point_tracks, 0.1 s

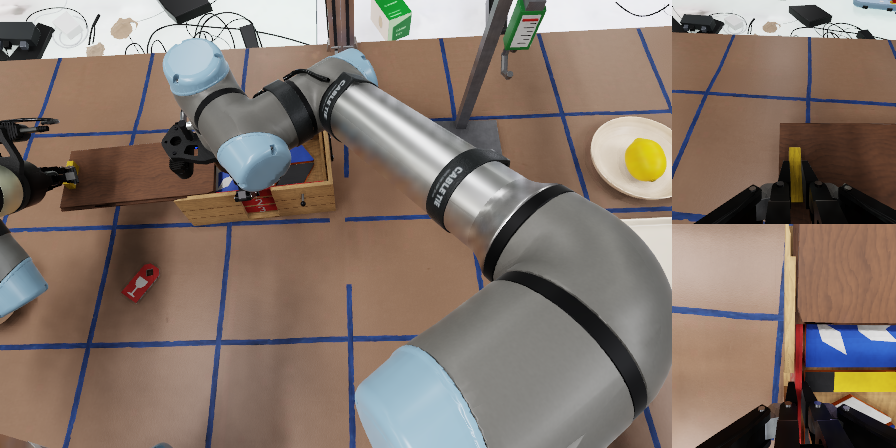R -156 -63 808, 5 41 91, -10 -90 42, 7. L -498 -94 798, -3 -25 97, 99 -11 0, 13. Camera 798, -5 -42 -91
0: (236.2, 154.1, 0.699)
1: (252.9, 196.5, 0.803)
2: (252.5, 183.9, 0.814)
10: (22.1, 183.5, 0.682)
11: (74.9, 171.9, 0.798)
12: (57.4, 173.9, 0.798)

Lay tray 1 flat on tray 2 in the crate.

0: (236.1, 154.0, 0.699)
1: (252.8, 194.9, 0.804)
2: (252.6, 185.5, 0.813)
10: (32.3, 182.1, 0.681)
11: (80.2, 170.9, 0.797)
12: (69.5, 172.2, 0.797)
